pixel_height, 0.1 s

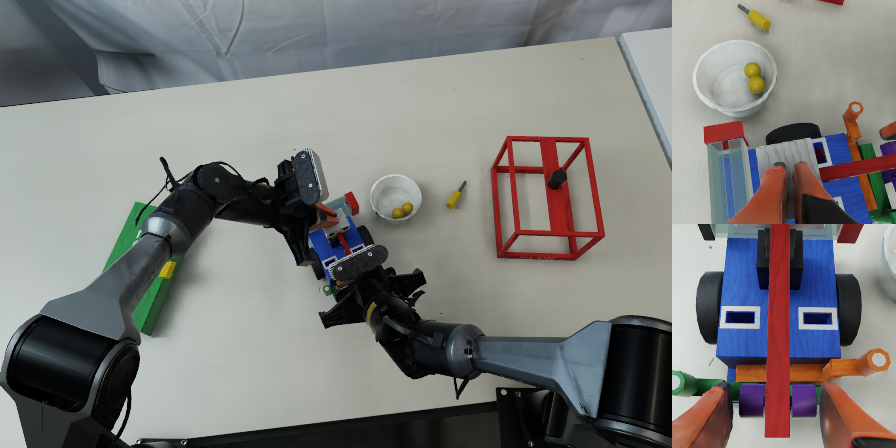R 9 781 227, -25 78 57, 91 0 41, 38. L -38 721 312, 67 73 15, 22 0 -97, 0. Camera 867, -3 92 39, 100 4 0

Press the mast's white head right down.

R360282086500500500496 L329230110497500503500
